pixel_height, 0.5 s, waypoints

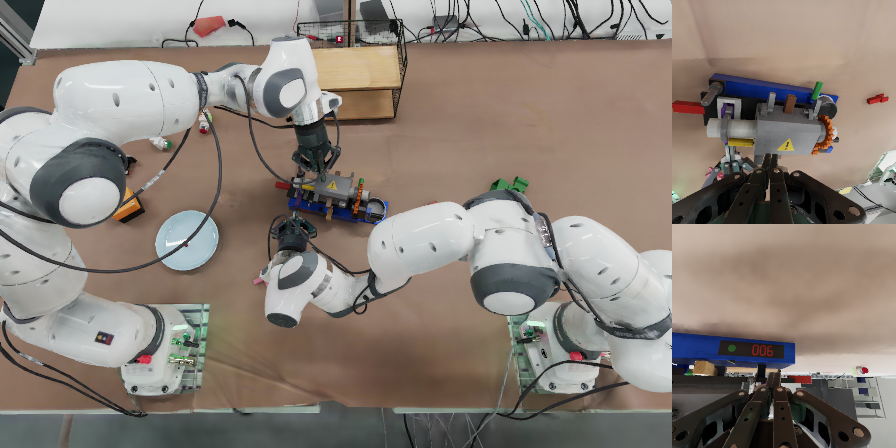R -135 984 373, -2 49 87, -100 1 -3, 0. L -54 878 441, 15 88 -46, 99 -16 1, 0. Camera 1055, -2 94 33, 100 2 0

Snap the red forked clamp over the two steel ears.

R295216072500500500499 L323177171500500501500
